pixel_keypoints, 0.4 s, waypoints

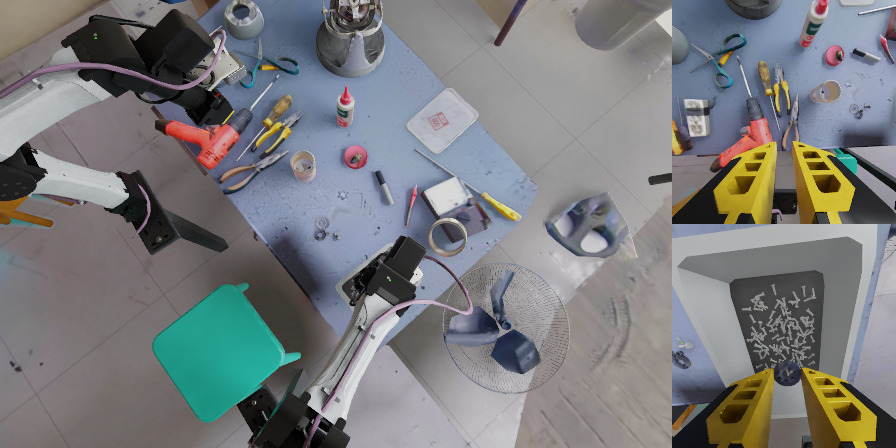R 84 147 821, 0 18 98, 56 81 -15, 27. L -223 -228 729, 33 1 94, 64 73 -23, 16. Camera 903, 0 -20 -98

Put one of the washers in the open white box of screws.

R545592535533586529543608529 L343296501392335501383321500
